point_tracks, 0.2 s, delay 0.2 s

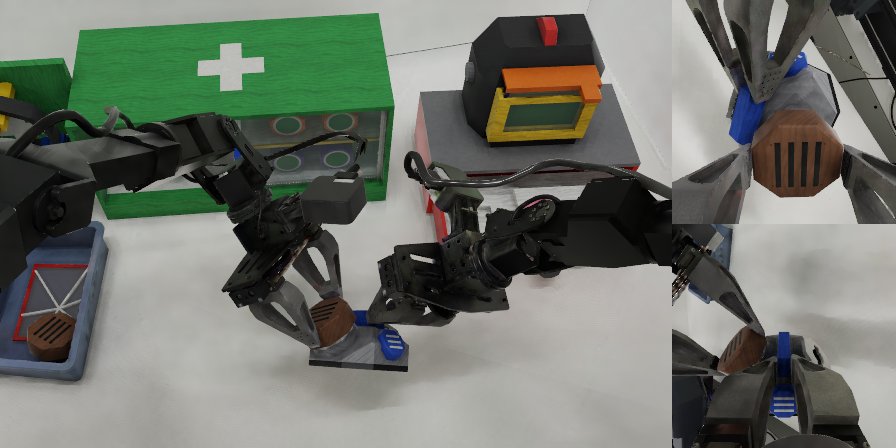R 46 93 746, -64 40 66, 76 17 63, 12. L -15 94 739, 50 82 30, -38 51 -77, 56. Camera 826, 0 -55 -83
0: (470.8, 273.8, 0.667)
1: (370.1, 313.7, 0.736)
2: (392.5, 316.5, 0.756)
10: (257.9, 220.4, 0.703)
11: (305.2, 341.5, 0.709)
12: (335.2, 295.5, 0.768)

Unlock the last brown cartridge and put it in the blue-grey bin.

0: (471.1, 274.1, 0.667)
1: (374.6, 314.5, 0.740)
2: (388.7, 316.2, 0.753)
10: (256.6, 221.0, 0.702)
11: (323.1, 324.2, 0.721)
12: (318.1, 311.3, 0.754)
